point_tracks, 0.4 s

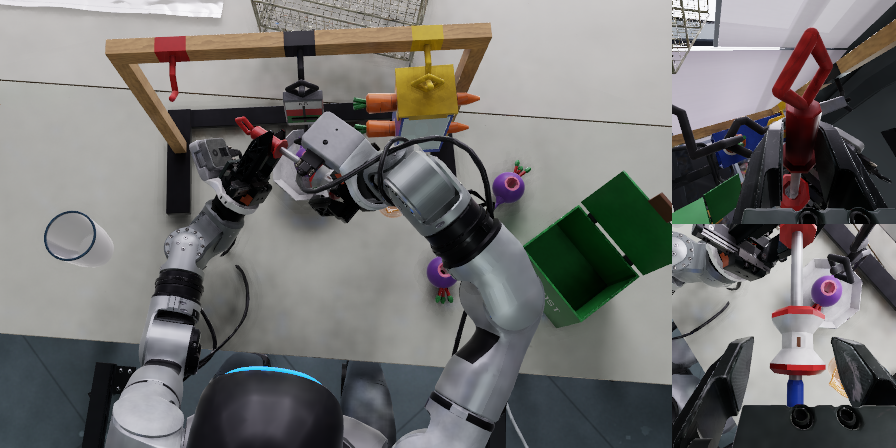R -6 -47 788, -46 1 89, 61 -72 32, 57. L -80 -111 809, 54 -71 -45, -48 18 -86, 18. Camera 927, 0 -25 -97
0: (380.6, 179.9, 0.681)
1: (311.6, 208.5, 0.776)
2: (349.4, 165.3, 0.801)
10: (230.5, 205.6, 0.862)
11: (265.3, 138.8, 0.792)
12: (281.9, 137.1, 0.825)

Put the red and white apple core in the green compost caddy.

0: (375.3, 175.0, 0.686)
1: (307.4, 203.5, 0.780)
2: (345.9, 160.4, 0.805)
10: (230.5, 205.5, 0.862)
11: (269.2, 138.4, 0.800)
12: (278.2, 137.5, 0.817)
